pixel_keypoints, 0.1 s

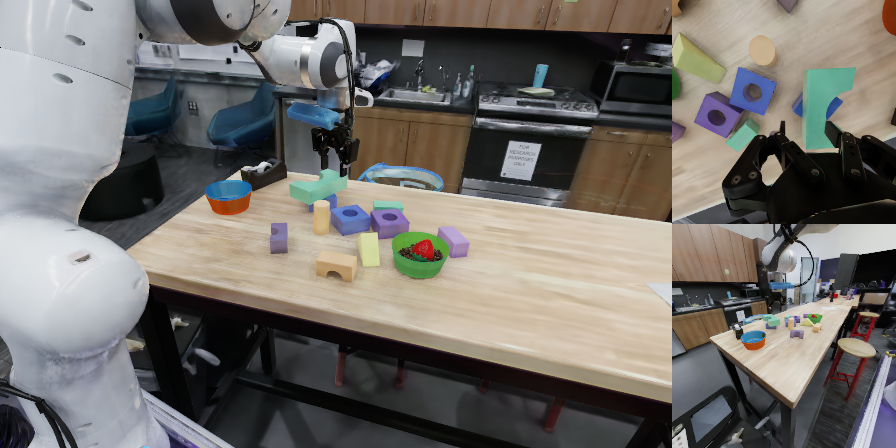R -6 -138 985, -3 86 52, -73 -37 58, 64. Camera 478, 2 -87 -49

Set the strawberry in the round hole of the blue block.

R512357454523438453495421458
